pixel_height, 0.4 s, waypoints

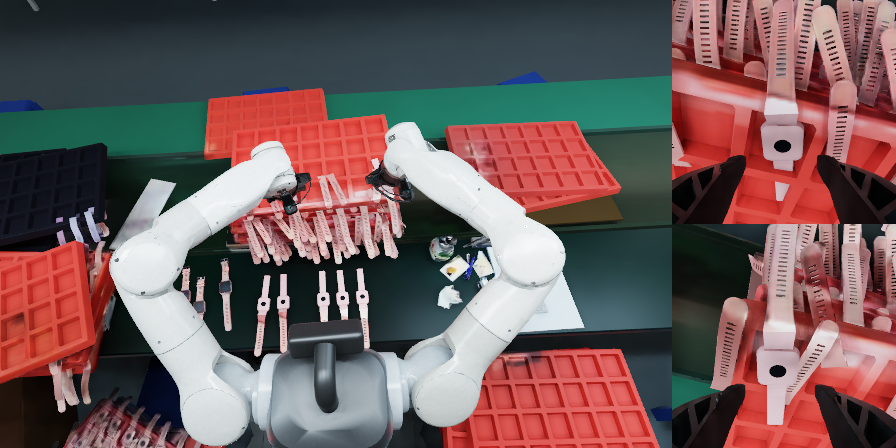R 125 831 647, -4 92 39, -95 9 -31, 50. L -152 861 624, -4 92 39, -94 10 -33, 50. Camera 1165, -2 86 52, 100 2 0

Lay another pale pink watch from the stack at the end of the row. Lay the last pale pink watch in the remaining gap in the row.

R387181298500506498501 L289195270500501499501
